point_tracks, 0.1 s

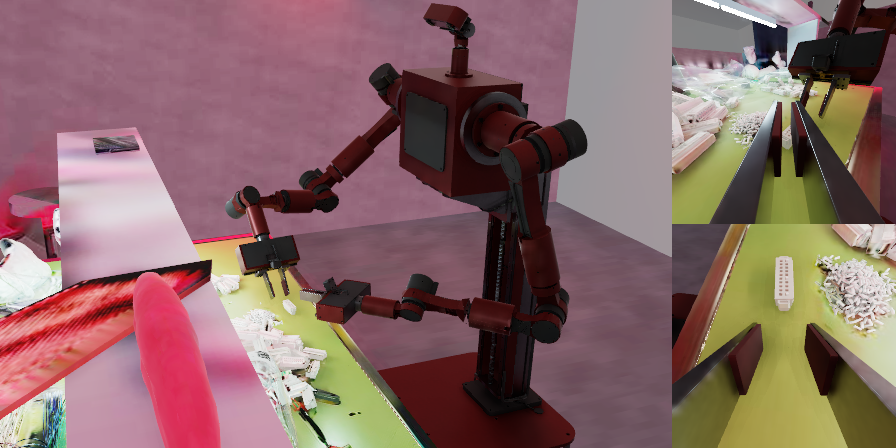R -154 184 1979, 30 91 -27, -88 17 -44, 35. L -76 180 1873, -89 -11 44, 45 -31 84, 7. Camera 878, 0 -94 -34
0: (266.7, 251.1, 2.011)
1: (288.4, 290.1, 1.991)
2: (269.6, 294.3, 1.967)
10: (348.3, 301.7, 1.820)
11: (308.6, 292.4, 1.884)
12: (303.5, 296.5, 1.862)

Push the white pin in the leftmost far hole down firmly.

done
